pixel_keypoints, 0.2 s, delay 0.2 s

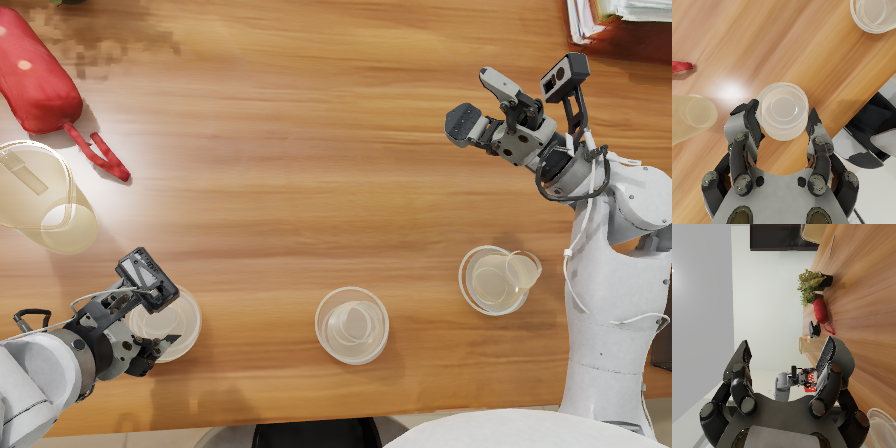R 162 -162 691, -80 -59 2, -19 29 94, 96. L -235 124 713, 28 -14 95, 67 74 -9, 60. Camera 864, 18 -29 -94

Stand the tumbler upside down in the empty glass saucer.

R705392500647271503611339497 L254693502331665504307622500
